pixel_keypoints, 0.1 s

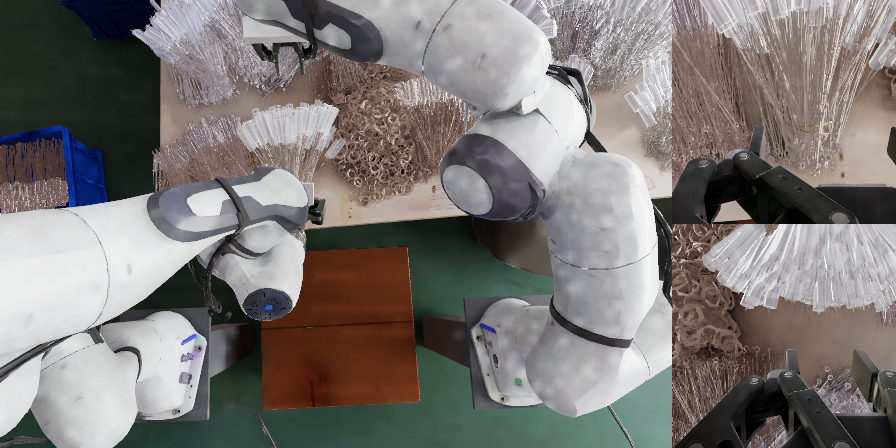R -94 -320 856, 1 44 90, -100 5 -1, 44. L -96 -62 868, -1 -51 86, 100 -1 1, 88. Camera 950, 0 -19 -98

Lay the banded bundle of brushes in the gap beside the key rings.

done
